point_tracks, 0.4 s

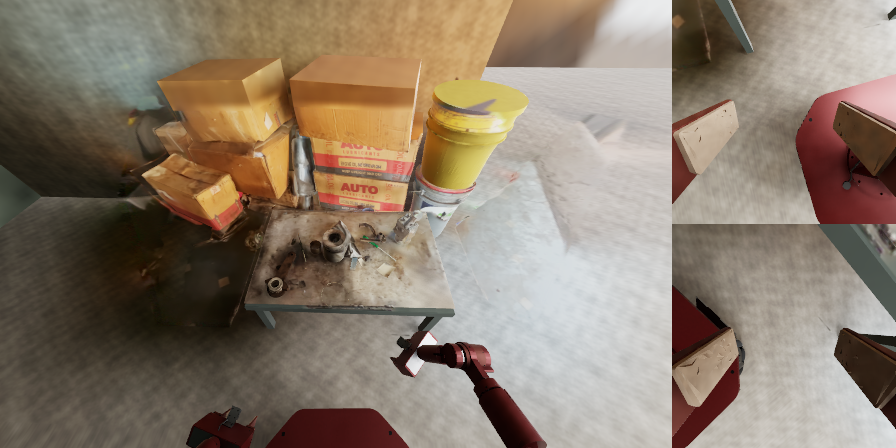R 237 466 838, -23 44 87, 71 -53 46, 74. L -289 594 701, 11 31 94, 96 21 -18, 74. Base. Camera 1014, 0 -66 -75
0: (418.4, 352.7, 0.734)
1: (393.0, 361.6, 0.816)
2: (407.8, 341.3, 0.860)
10: (218.1, 440.7, 0.588)
11: (255.4, 423.3, 0.692)
12: (228.2, 412.2, 0.709)
base: (0.000, 0.000, 0.000)

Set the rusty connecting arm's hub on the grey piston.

0: (418.4, 352.6, 0.734)
1: (393.0, 361.6, 0.816)
2: (407.8, 341.2, 0.860)
10: (218.1, 440.7, 0.587)
11: (255.3, 423.4, 0.692)
12: (228.1, 412.4, 0.709)
base: (0.020, -0.001, -0.001)
